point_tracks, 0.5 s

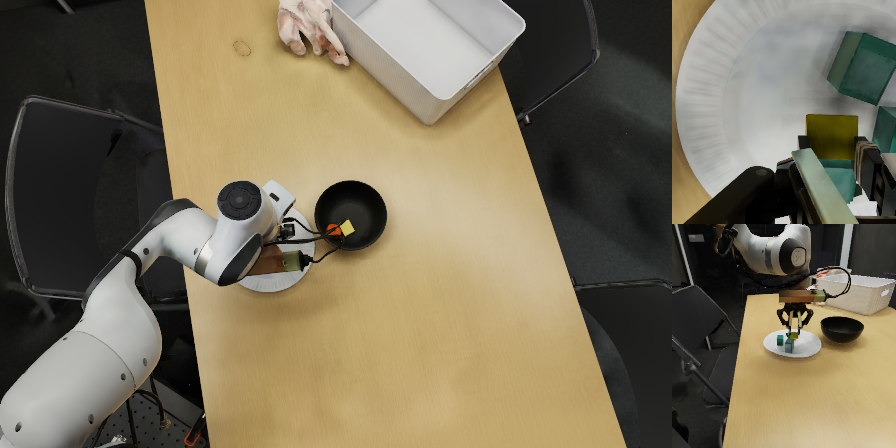R -159 35 1038, -2 21 98, -100 8 -4, 31. Camera 1078, 0 -22 -98
0: (261.1, 228.7, 0.921)
1: (279.2, 238.1, 1.039)
2: (257.5, 239.9, 1.037)

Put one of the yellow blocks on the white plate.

0: (262.3, 230.0, 0.944)
1: (274.9, 240.0, 1.061)
2: (266.6, 240.7, 1.061)
